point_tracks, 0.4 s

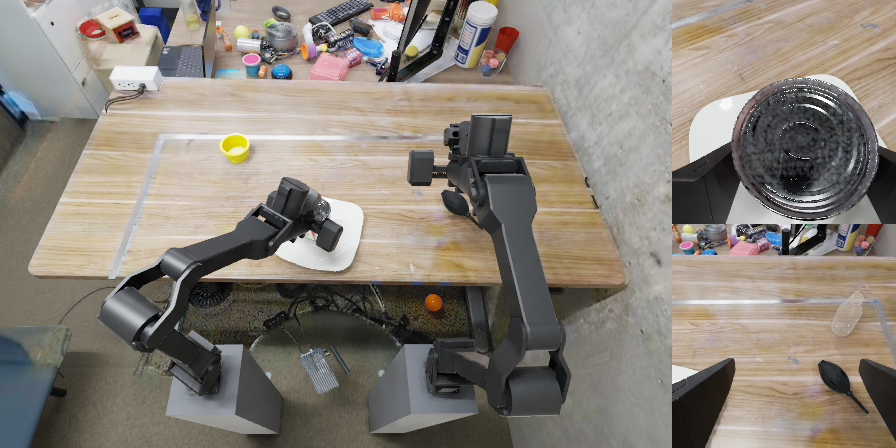R 222 -123 747, -2 -35 94, 100 1 2, 86. L -48 -20 907, 39 -18 90, 84 47 -26, 63. Camera 862, 2 -52 -86
0: (470.1, 175.5, 0.635)
1: (422.1, 161.0, 0.746)
2: (475.3, 161.7, 0.748)
10: (291.2, 225.1, 0.799)
11: (330.4, 223.9, 0.896)
12: (301.7, 207.9, 0.918)

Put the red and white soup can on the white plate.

0: (470.1, 175.7, 0.635)
1: (422.0, 161.1, 0.746)
2: (475.4, 161.9, 0.748)
10: (291.4, 227.1, 0.806)
11: (323.3, 222.0, 0.909)
12: (308.8, 213.8, 0.920)
